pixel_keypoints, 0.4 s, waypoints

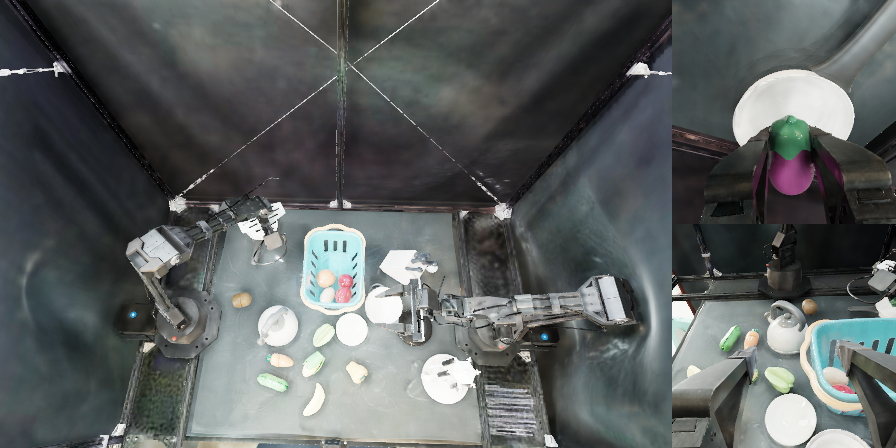R 110 218 971, -98 6 18, 2 -91 42, 62. L -244 1 1303, -10 27 96, -88 43 -21, 24. Camera 1241, 0 -42 -91

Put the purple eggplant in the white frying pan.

R591627500544655498543603501 L426491521427509520431505517
